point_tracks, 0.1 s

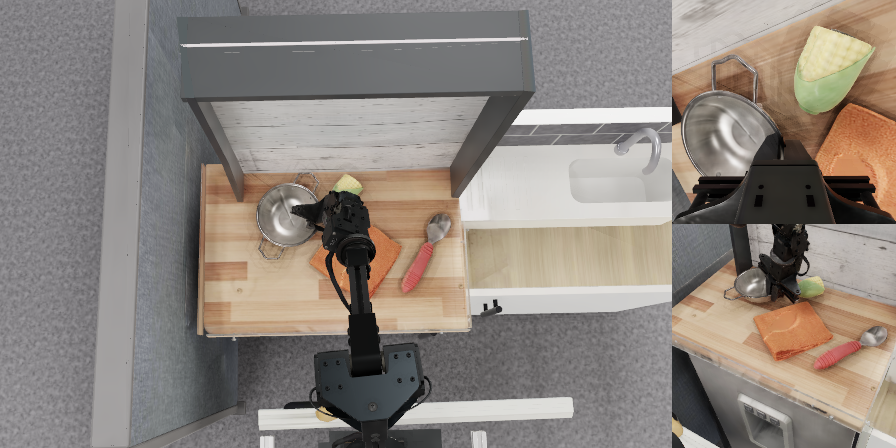R -29 0 992, -30 9 95, 90 35 25, 5. Camera 996, 0 -21 -98
0: (341.1, 216.1, 0.878)
1: (309.4, 221.1, 0.989)
2: (324.5, 226.9, 0.995)

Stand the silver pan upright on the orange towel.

0: (345.6, 212.8, 0.854)
1: (314.5, 219.8, 0.966)
2: (326.7, 224.6, 0.971)
